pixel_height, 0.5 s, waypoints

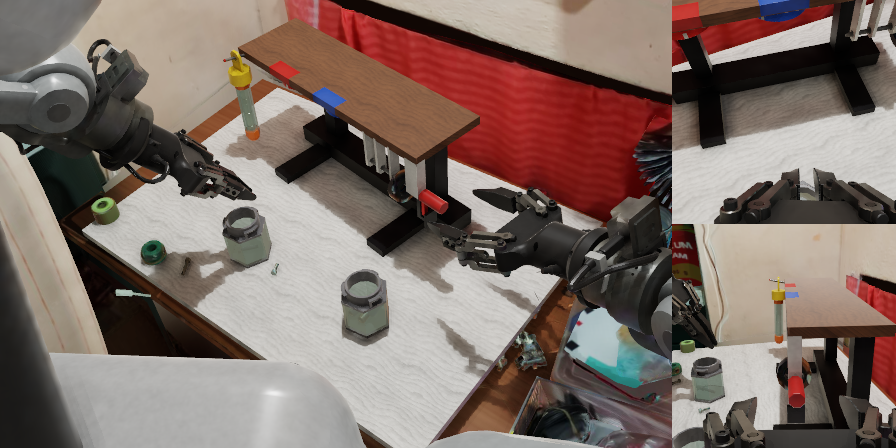R 69 568 581, -62 26 74, 77 0 64, 72. L -182 598 675, 55 79 27, 44 1 -90, 14. Camera 736, -8 70 71, 99 12 0

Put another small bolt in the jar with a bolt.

R457210168500500500501 L299187136506466482499
